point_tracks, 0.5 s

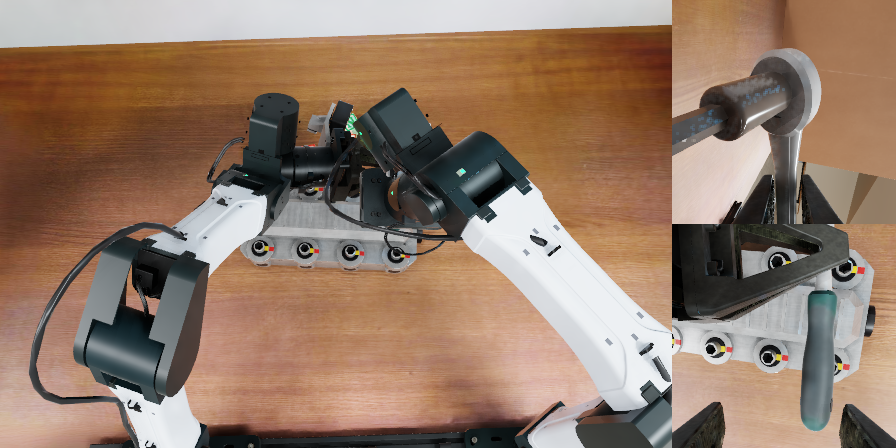R 68 -25 716, -16 5 99, 99 3 16, 53. L 76 -82 796, 97 -3 24, 20 -45 -87, 11. Camera 892, -1 -35 -94
0: (416.6, 195.5, 0.598)
1: (360.7, 204.0, 0.710)
2: (415.4, 205.7, 0.722)
10: (307.0, 167.5, 0.768)
11: (392.2, 160.7, 0.782)
12: (386.1, 172.6, 0.810)

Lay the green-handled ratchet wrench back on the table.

0: (398.3, 190.1, 0.602)
1: (364.4, 193.8, 0.724)
2: (421.0, 191.6, 0.720)
10: (307.0, 167.5, 0.768)
11: (391.0, 162.9, 0.787)
12: (387.2, 170.5, 0.805)
